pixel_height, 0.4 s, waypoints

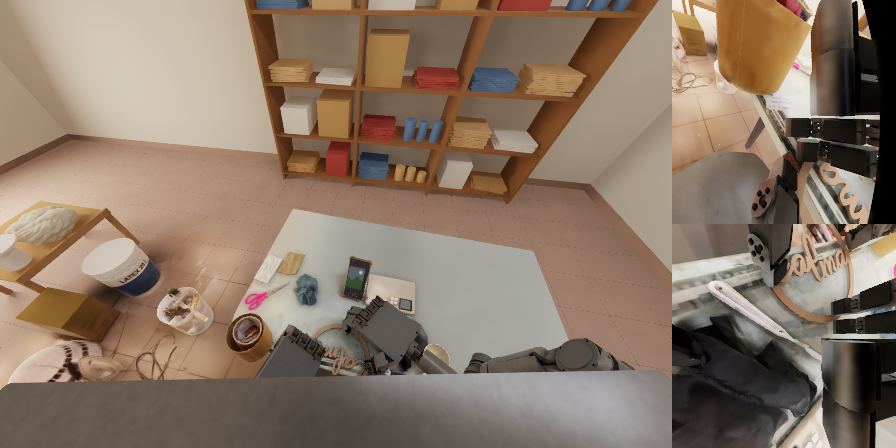R 82 787 199, -15 98 -10, 5 -9 -99, 90, tips -104 -32 154, -156 -123 150, -137 -146 146, -51 -80 43, -34 -101 43. L -122 801 170, -32 89 32, -9 -36 93, 12, tips -108 65 134, -104 82 126, -75 91 130, -47 84 41, -28 103 41. Base. Camera 807, -1 74 68, 100 1 0

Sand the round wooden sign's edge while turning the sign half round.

R365351019499509500499t500499499i499499499m500500500r500500500l500500500 L299359006500500500497t500500500i500500500m500500500r500500499l500500500 B500500500
